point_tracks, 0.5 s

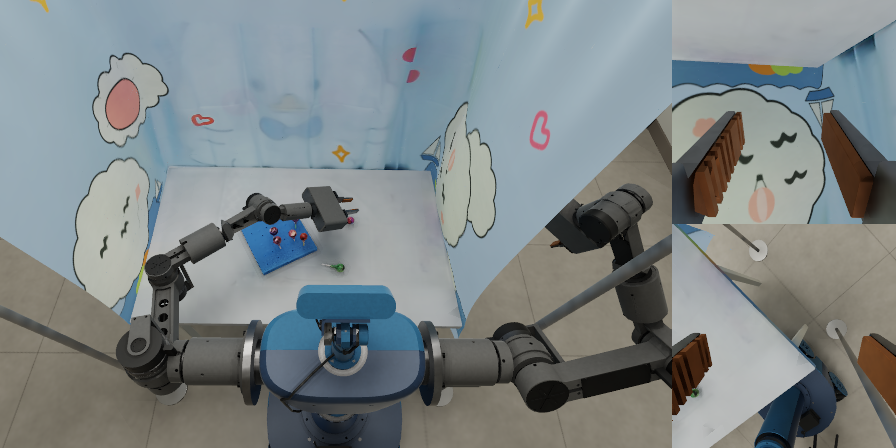R 504 22 979, -3 22 98, 70 70 -14, 68. L 50 -58 1265, 78 -11 62, -41 -83 37, 36. Camera 1229, 2 -50 -86
0: (572.7, 222.0, 0.862)
1: (529.2, 220.5, 0.985)
2: (557.2, 245.8, 0.973)
10: (321.3, 208.7, 1.191)
11: (348.0, 198.3, 1.276)
12: (355.6, 212.8, 1.255)

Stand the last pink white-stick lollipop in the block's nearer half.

10: (329.4, 213.4, 1.247)
11: (344.4, 208.9, 1.358)
12: (352.7, 222.4, 1.340)
